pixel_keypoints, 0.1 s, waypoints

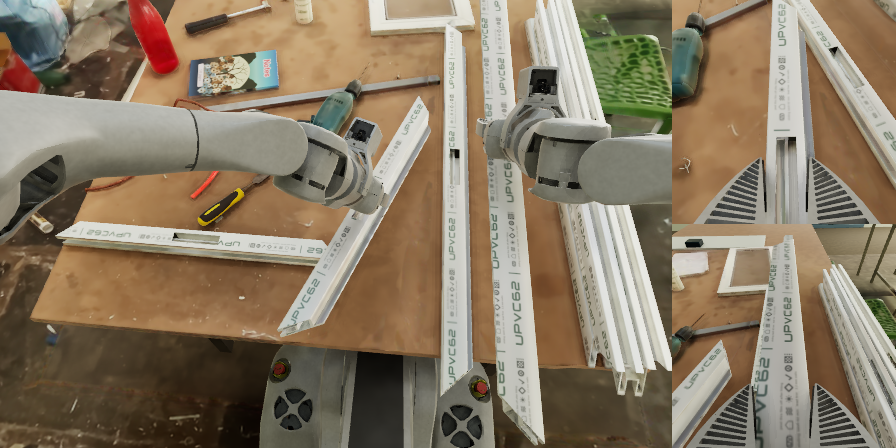R 287 -170 820, 12 -30 95, 99 7 -10, 59. L 64 -53 886, 28 7 96, 88 37 -29, 43. Camera 833, -6 -52 -85

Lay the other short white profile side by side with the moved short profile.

R681366500653353498675354503 L506446491528463498519456485
